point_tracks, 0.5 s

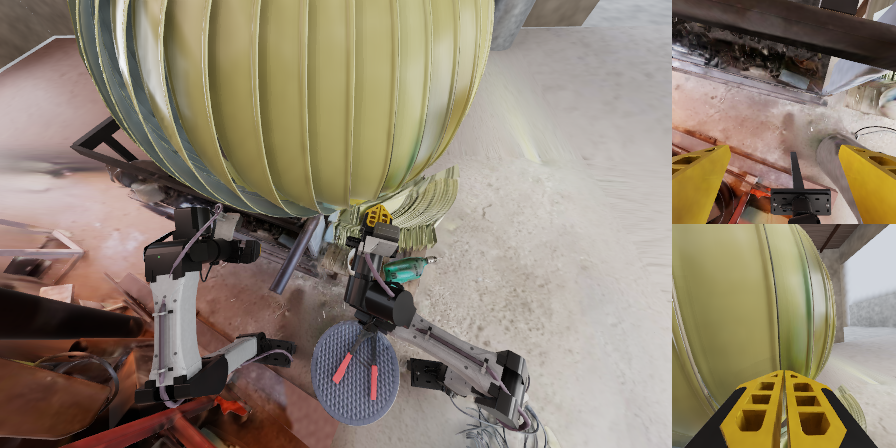R 89 -28 449, 25 -96 15, 97 24 -6, 0. L -292 69 657, 9 3 100, 99 9 -10, 94. Camera 887, -6 -49 -87
0: (365.9, 267.8, 0.431)
1: (374.5, 209.2, 0.450)
2: (384.0, 211.6, 0.449)
10: (212.9, 250.5, 0.537)
11: (257.1, 248.8, 0.651)
12: (221.2, 245.1, 0.662)

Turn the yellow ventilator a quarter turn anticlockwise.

0: (335.5, 266.2, 0.438)
1: (348.9, 210.2, 0.463)
2: (358.0, 212.7, 0.459)
10: (212.9, 250.5, 0.537)
11: (257.1, 248.7, 0.651)
12: (221.2, 245.1, 0.662)
